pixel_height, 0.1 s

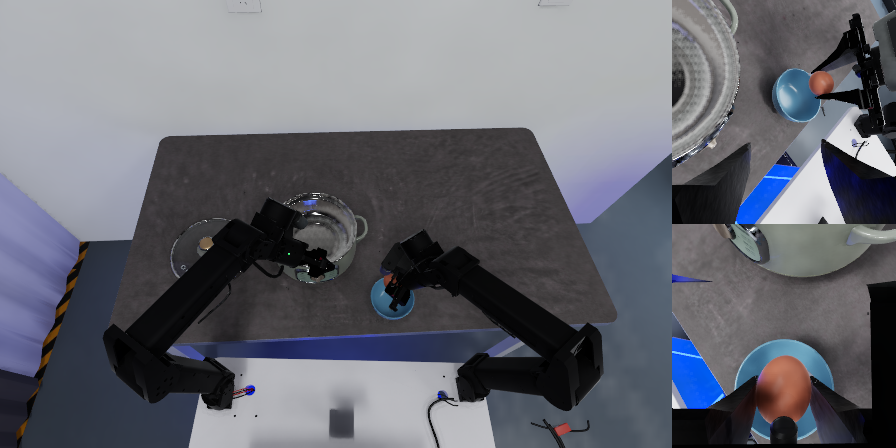R 158 860 357, -36 91 20, 54 3 84, 41. L -18 756 362, 67 73 11, 66 -52 -54, 55. Camera 986, 1 85 53, 100 -2 0

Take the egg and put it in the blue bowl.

R397288116493503488493 L321266227505507513498
